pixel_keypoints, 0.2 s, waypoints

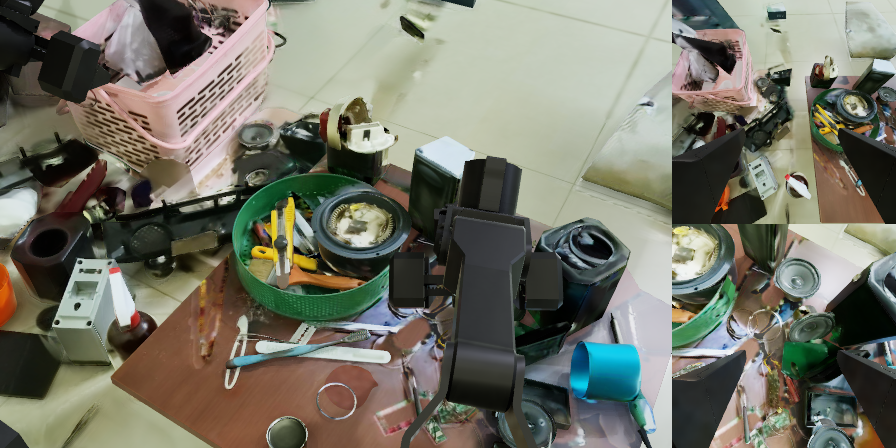R 164 80 830, 16 22 96, 99 -1 -16, 85. L -295 -177 763, 39 3 92, 85 37 -37, 86. Camera 769, 0 -70 -72

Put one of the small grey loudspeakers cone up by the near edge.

R641579518597603516683597514 L148218500272285500206244500
